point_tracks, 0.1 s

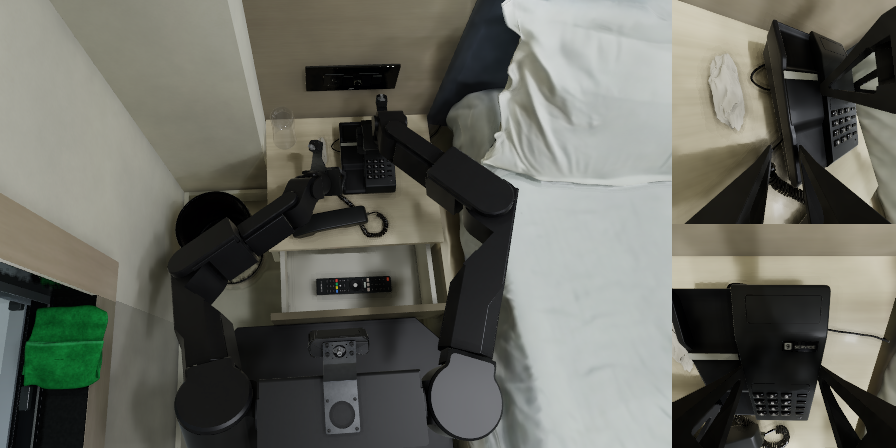R 113 -200 1244, -6 17 98, 100 -4 6, 81. L 5 -126 1239, 47 -28 84, 87 1 -49, 30. Camera 1548, 4 -31 -95
0: (386.1, 131.6, 1.126)
1: (359.8, 148.6, 1.241)
2: (397.7, 147.4, 1.248)
10: (314.5, 185.8, 1.138)
11: (346.3, 175.7, 1.227)
12: (329.5, 176.5, 1.251)

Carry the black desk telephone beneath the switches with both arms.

0: (383.2, 133.7, 1.131)
1: (354.3, 151.3, 1.245)
2: (398.0, 149.4, 1.253)
10: (315.9, 186.8, 1.141)
11: (347.5, 177.5, 1.230)
12: (330.9, 178.0, 1.254)
